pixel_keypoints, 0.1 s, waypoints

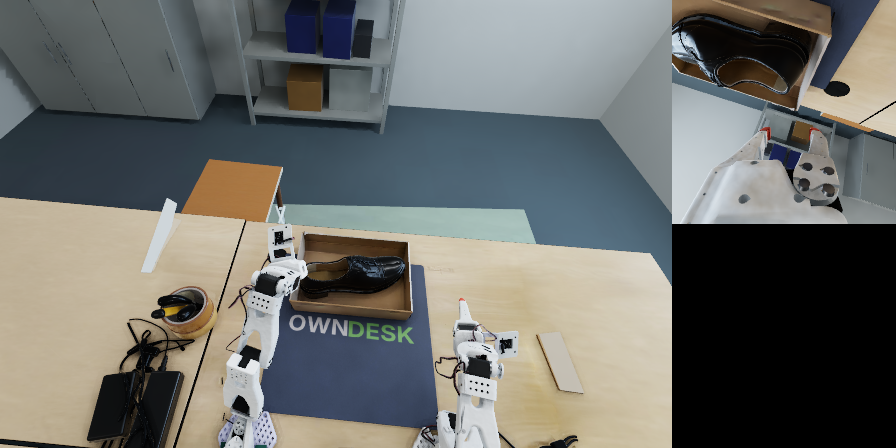R 257 211 669, 20 -6 98, 0 100 6, 64. L -88 91 688, 18 -5 98, -97 19 18, 37. Camera 766, 3 -63 -78

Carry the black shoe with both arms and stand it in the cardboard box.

R636697502625626501624689502 L435581493443566495471558493
